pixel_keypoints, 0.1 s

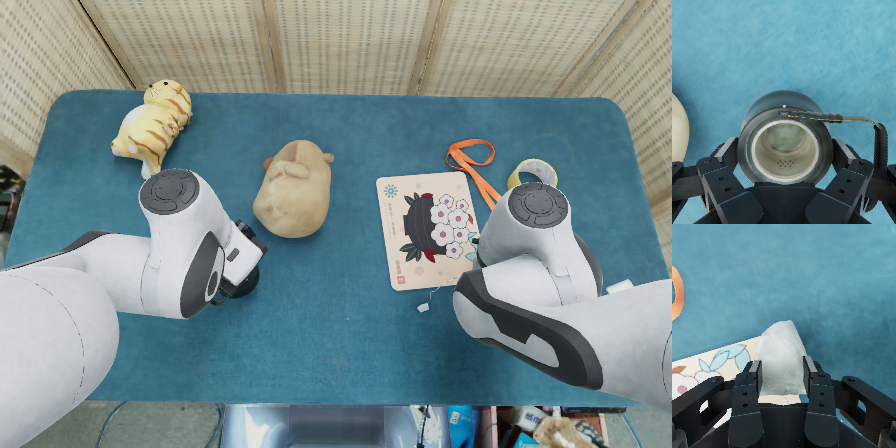R 293 95 831, 13 37 92, -20 92 -34, 35. L -199 84 809, -1 38 92, -58 75 -31, 80. Camera 879, 1 -37 -93

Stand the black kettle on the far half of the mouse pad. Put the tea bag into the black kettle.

R669547488653566484652580498 L393551485398599495417560480
